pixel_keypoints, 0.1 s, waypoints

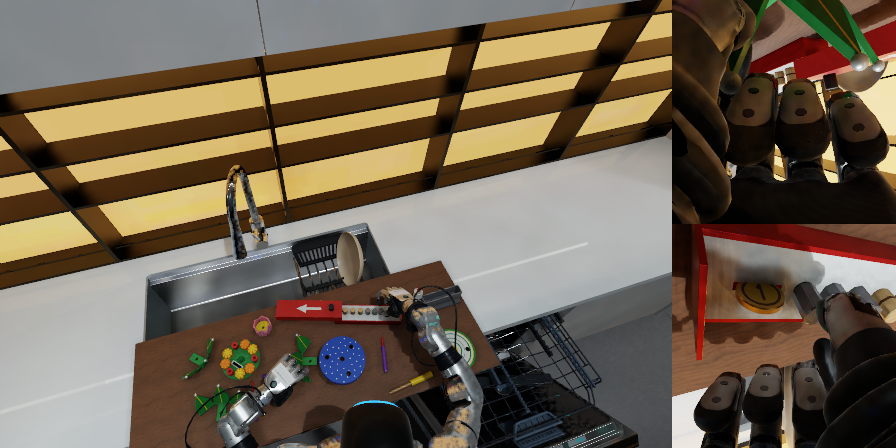R 136 250 1035, -51 63 58, 28 77 -58, 18, tips 14 -90 143, 11 -120 141, 12 -90 92, 28 -90 92, 44 -95 87. L -98 401 932, 27 27 93, 70 -71 0, 4, tips -4 104 130, -7 119 129, 0 97 84, 14 99 85, 28 102 82. Camera 1038, -1 -63 -78

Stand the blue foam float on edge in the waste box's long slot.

R571612465541626476547649477t499502501i500498501 L445733500466720500461726500t500499500i500500500
